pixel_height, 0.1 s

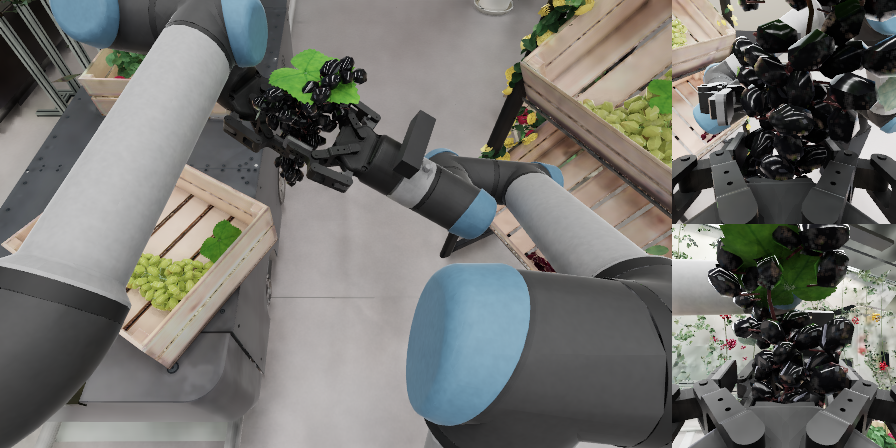R -47 330 405, -87 -38 30, 35 -7 93, 85. L -52 367 413, 80 39 -46, -50 -1 -86, 60. Camera 800, 0 82 57, 100 0 0

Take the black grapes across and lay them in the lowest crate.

R300118469499500500496 L302136433500500500460
